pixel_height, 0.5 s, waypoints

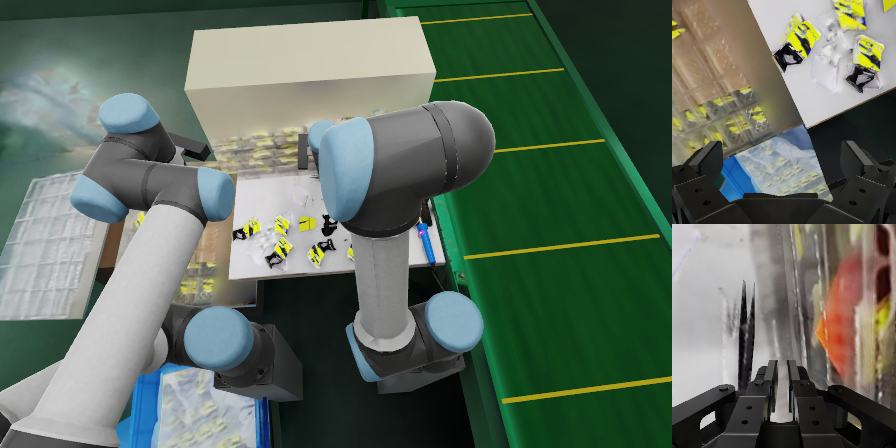R -29 861 686, 2 90 44, 3 -44 90, 9. L -327 682 414, 0 100 -1, 93 0 -37, 85. Camera 924, -1 88 48, 100 1 0

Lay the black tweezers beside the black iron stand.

R331171023500500500495 L194211242500500500499
